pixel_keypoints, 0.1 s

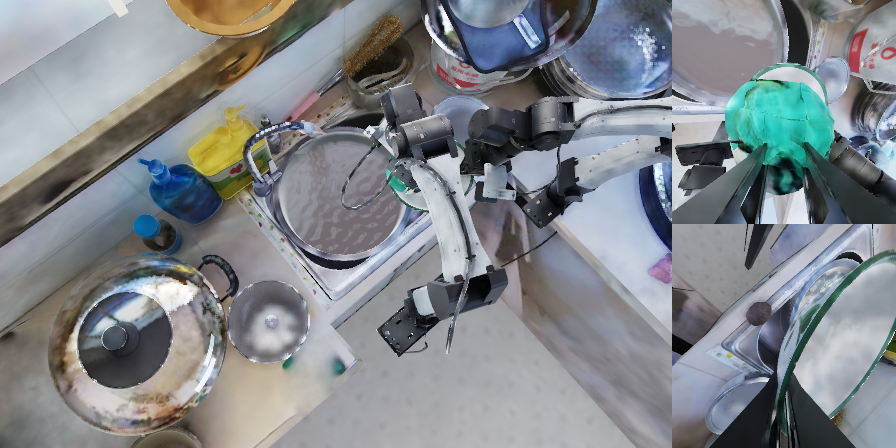R 284 -118 1084, -40 29 87, -91 -4 -40, 7. L 166 -119 965, 22 1 97, 63 -76 -14, 35. Camera 1167, 0 -27 -96

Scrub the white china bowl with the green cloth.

R663386502631423500623421503 L584391479595391480588402478
